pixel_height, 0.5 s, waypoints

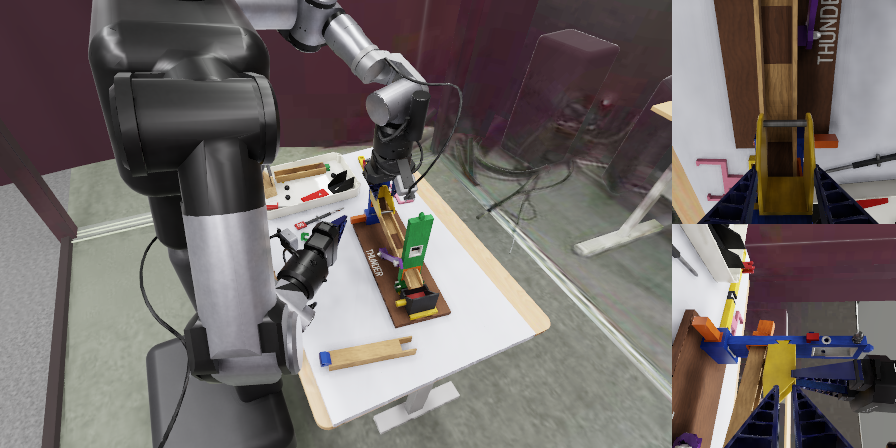R 16 678 661, 38 8 92, 4 -100 7, 12. L 122 669 737, 0 100 1, -96 0 -27, 42. Camera 821, 0 72 69, 100 0 0

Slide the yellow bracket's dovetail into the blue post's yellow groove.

R343220143500500500499 L388195152500500500458
